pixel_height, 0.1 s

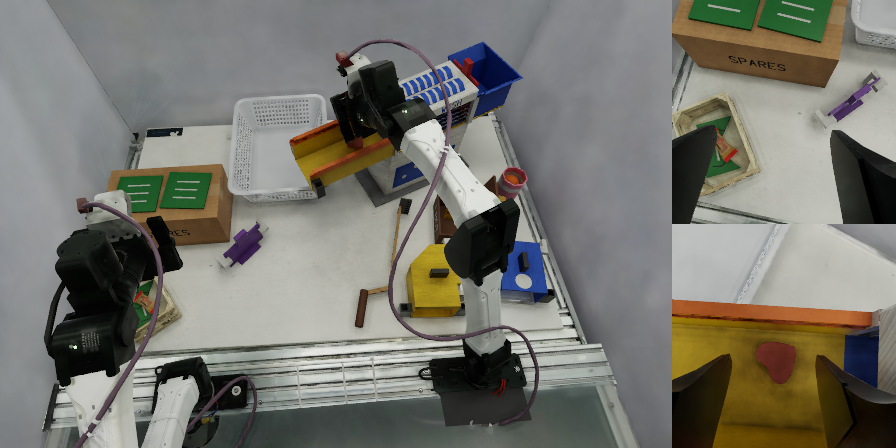R 37 670 667, -37 57 73, 87 -7 49, 61. L -349 628 329, -20 42 88, 98 1 22, 82. Camera 932, -1 86 51, 100 1 0

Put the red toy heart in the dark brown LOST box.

R354117272507508505501 L145245304500500500501
